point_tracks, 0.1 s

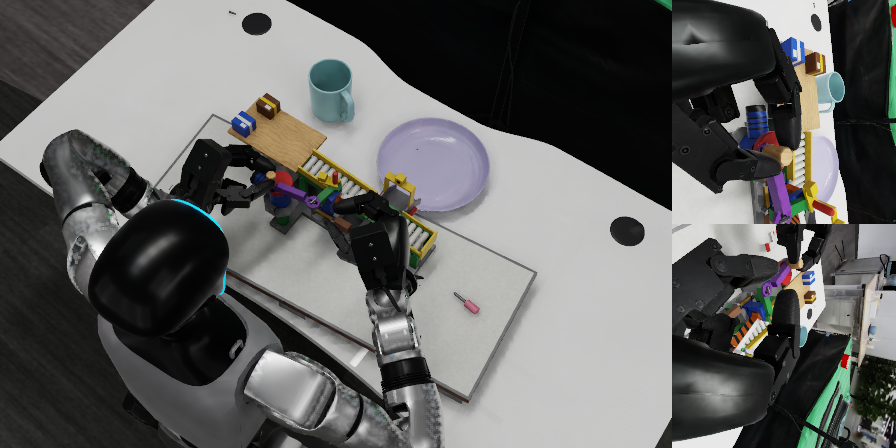R -2 -10 1308, -87 -37 32, 46 -85 27, 15, tips -9 73 130, -6 97 127, -48 45 62. L -100 -69 1422, 95 12 28, 5 85 -53, 14, tips 6 -79 129, 8 -95 128, -40 -46 63. Camera 1383, 0 -50 -86
0: (411.7, 249.4, 1.270)
1: (328.6, 227.5, 1.304)
2: (339.9, 206.5, 1.313)
3: (-0.009, 0.073, 0.130)
4: (-0.006, 0.097, 0.127)
5: (-0.048, 0.045, 0.062)
10: (191.3, 167.7, 1.389)
11: (270.4, 187.8, 1.413)
12: (270.2, 169.6, 1.431)
13: (0.006, -0.079, 0.129)
14: (0.008, -0.095, 0.128)
15: (-0.040, -0.046, 0.063)

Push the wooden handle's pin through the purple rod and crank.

0: (411.8, 249.3, 1.270)
1: (327.7, 229.1, 1.303)
2: (340.8, 204.8, 1.314)
10: (189.5, 164.6, 1.391)
11: (268.5, 179.7, 1.420)
12: (268.0, 169.0, 1.431)
